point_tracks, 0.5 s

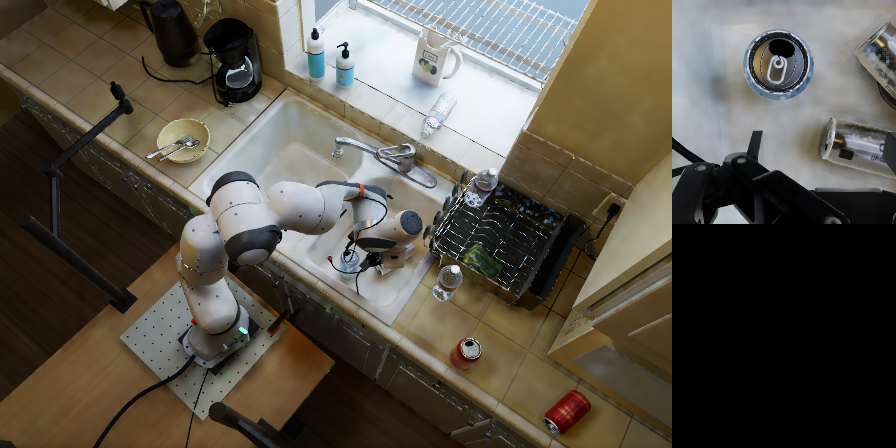R 118 104 1583, -23 31 92, 65 -66 38, 88. Camera 1417, 0 -46 -89
0: (383.7, 246.0, 1.473)
1: (361.5, 267.1, 1.563)
2: (382.0, 244.7, 1.604)

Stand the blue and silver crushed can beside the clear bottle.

0: (365.8, 246.9, 1.485)
1: (345.3, 267.7, 1.576)
2: (365.9, 245.2, 1.616)
